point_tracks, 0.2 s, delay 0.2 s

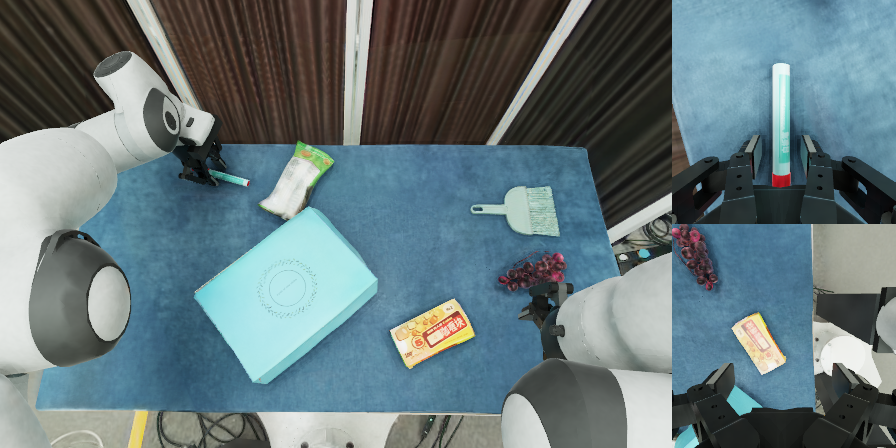R 249 165 533, 0 39 92, -7 92 -39, 85. L -276 -119 960, 26 43 87, -30 89 -35, 36. Camera 868, -1 -36 -93
0: (582.2, 341.2, 0.422)
1: (526.9, 312.1, 0.553)
2: (535.9, 397.8, 0.513)
10: (185.8, 140.7, 0.856)
11: (210.7, 182.5, 0.950)
12: (220.4, 161.9, 0.969)

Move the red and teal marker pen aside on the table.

10: (185.9, 140.7, 0.856)
11: (211.2, 181.8, 0.951)
12: (220.2, 162.5, 0.969)
